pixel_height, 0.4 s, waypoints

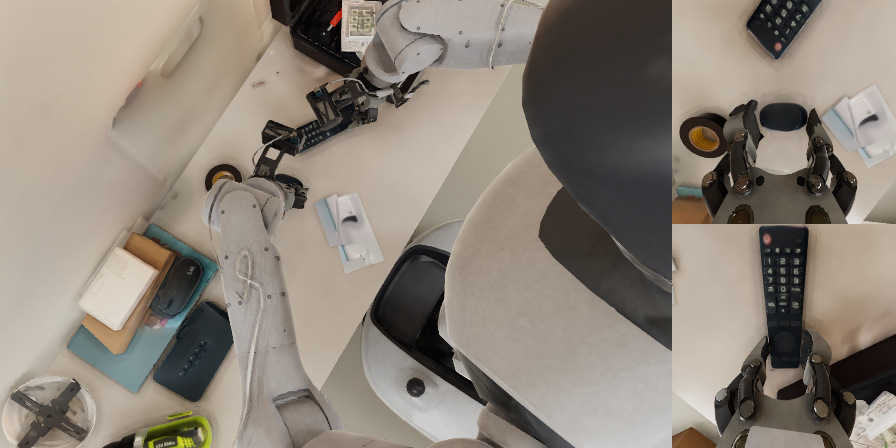R 20 939 375, -37 91 -19, -45 0 89, 44. L -93 930 230, 16 91 39, 93 -1 -36, 62. Camera 954, 0 99 17, 100 0 0

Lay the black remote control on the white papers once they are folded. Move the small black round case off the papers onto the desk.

R359123032500493500456 L284185016500500501526
